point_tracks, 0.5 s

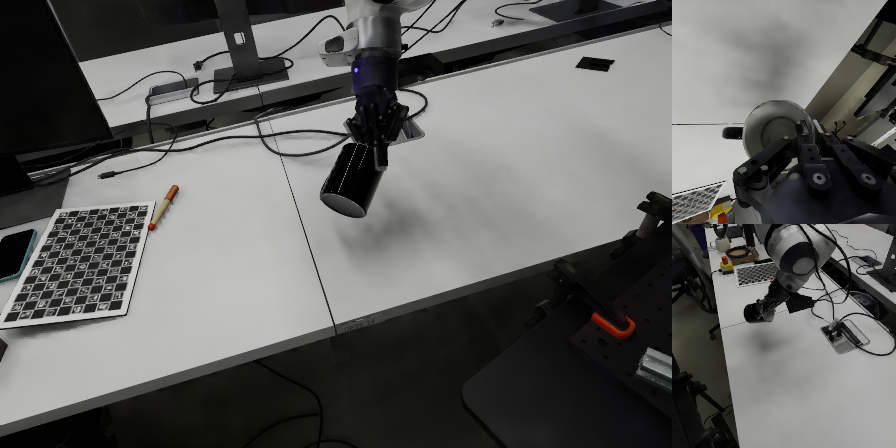R 67 -97 702, 4 100 4, 59 1 -80, 10. Camera 542, -12 -74 -67
0: (374.8, 89.4, 0.698)
1: (371.4, 165.2, 0.714)
2: (383.7, 163.3, 0.690)

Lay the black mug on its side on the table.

0: (377.0, 126.8, 0.762)
1: (369.0, 192.8, 0.740)
2: (378.7, 191.0, 0.727)
